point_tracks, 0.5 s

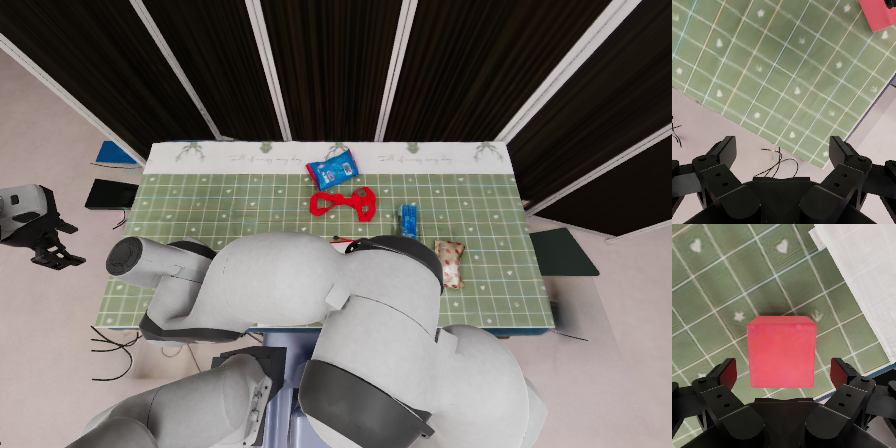R -362 177 746, -1 38 93, 88 44 -17, 85. L -631 53 633, 0 37 93, 51 80 -32, 85. Camera 855, 0 -37 -93
0: (187.4, 278.0, 0.635)
1: (194.9, 276.9, 0.755)
2: (224.0, 294.8, 0.737)
10: (20.6, 228.2, 0.521)
11: (80.5, 264.0, 0.616)
12: (71.8, 228.3, 0.650)

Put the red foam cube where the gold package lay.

0: (186.6, 278.5, 0.643)
1: (194.5, 276.7, 0.763)
2: (223.1, 294.7, 0.745)
10: (20.7, 228.0, 0.522)
11: (80.7, 263.8, 0.617)
12: (72.0, 228.2, 0.650)
